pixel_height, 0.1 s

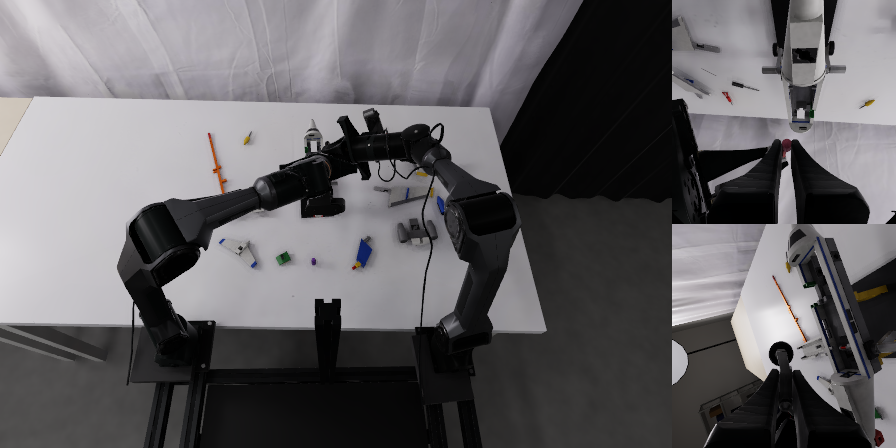R 1 703 595, -83 48 29, 39 87 -32, 11. L -18 699 549, 6 72 69, -100 7 2, 8. Camera 918, 2 87 49, 100 -2 0

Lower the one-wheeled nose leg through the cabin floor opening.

R330152215500500500513 L321166219500500500492
